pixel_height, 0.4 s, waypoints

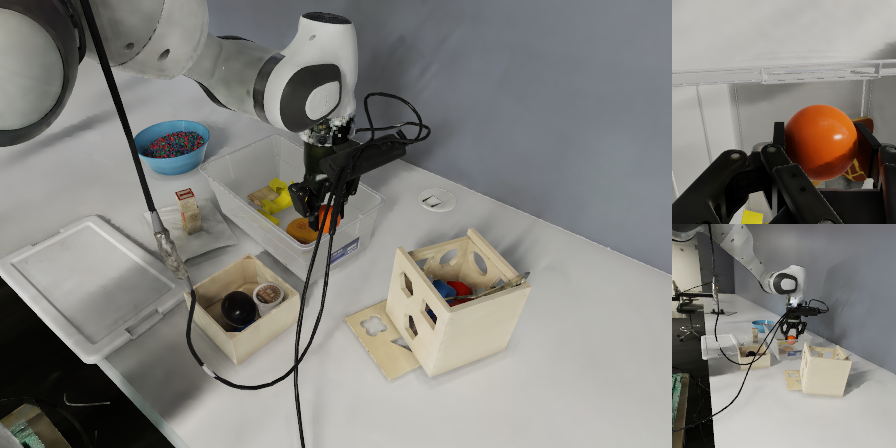R -20 566 686, -3 100 -1, -78 -3 -63, 52. Camera 661, 0 64 76, 100 1 0

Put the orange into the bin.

R327234056502499496460
